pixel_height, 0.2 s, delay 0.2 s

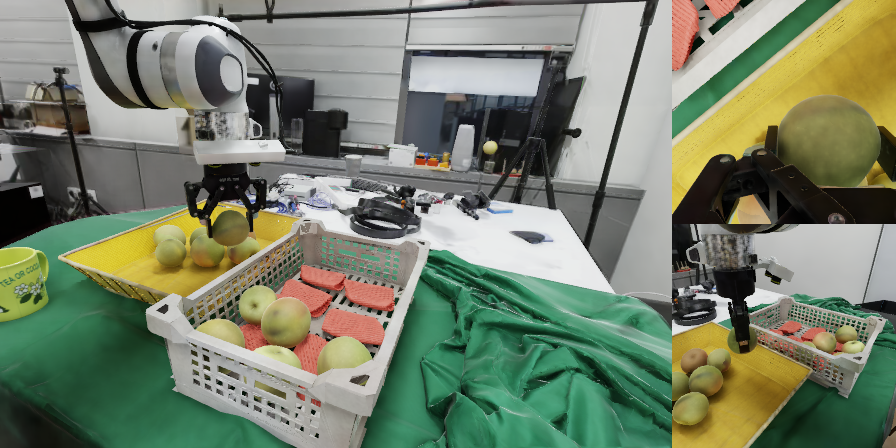R -189 235 582, 2 100 -1, -86 1 -51, 71. Camera 357, 2 34 94, 100 -5 0

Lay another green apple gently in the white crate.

R251224160500489502460
